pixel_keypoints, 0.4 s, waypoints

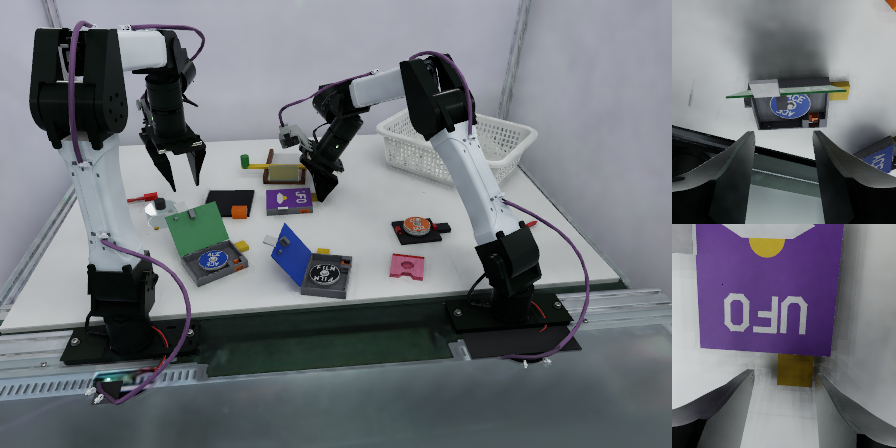R -43 -78 1148, -56 73 40, -12 -54 83, 45. L -295 -83 948, -8 77 63, 84 -29 46, 45. Camera 607, 0 -83 -56

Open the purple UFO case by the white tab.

R516373491478434484477411488 L373347510393412525359421530
